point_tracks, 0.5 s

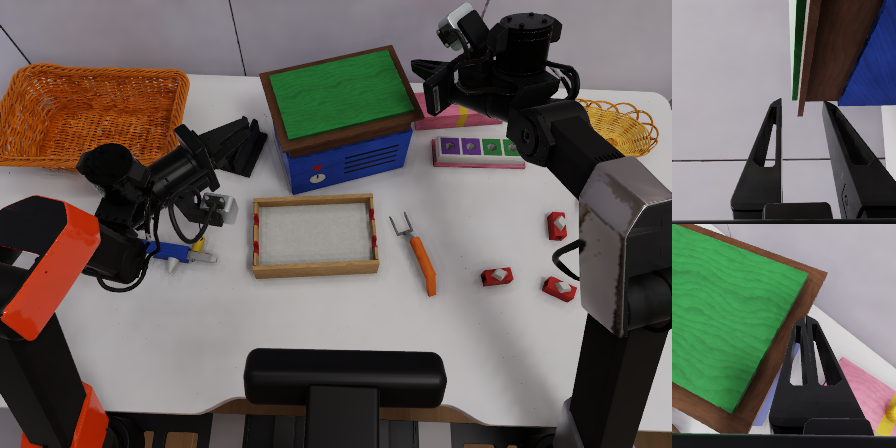R 118 -231 725, -61 -45 65, 75 -60 28, 0. L -133 -132 704, 76 -59 28, -2 41 91, 24. Camera 744, 2 -41 -91
0: (482.6, 88.9, 0.647)
1: (412.1, 69.7, 0.722)
2: (421.7, 62.6, 0.728)
10: (170.3, 178.4, 0.670)
11: (244.5, 139.6, 0.724)
12: (239.7, 121.3, 0.684)

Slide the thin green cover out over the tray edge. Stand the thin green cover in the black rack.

0: (467.8, 99.1, 0.661)
1: (399.7, 81.4, 0.737)
2: (409.1, 74.4, 0.743)
10: (190.4, 168.4, 0.677)
11: (262.5, 131.4, 0.732)
12: (258.9, 112.7, 0.692)
